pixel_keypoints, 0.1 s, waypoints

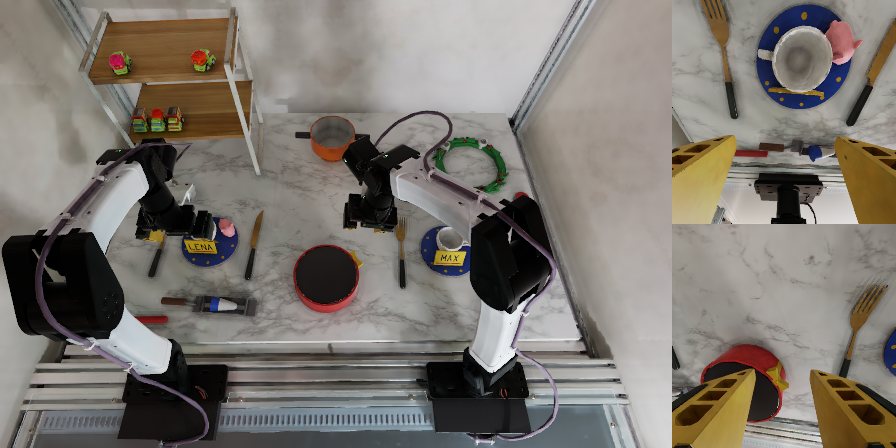R 65 7 858, -14 43 89, 99 9 11, 50. L -338 29 828, -2 51 86, 100 -1 3, 89. Camera 850, 1 -50 -86

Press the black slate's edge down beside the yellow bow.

R526473518504514513531517509 L297521366353523410294534400
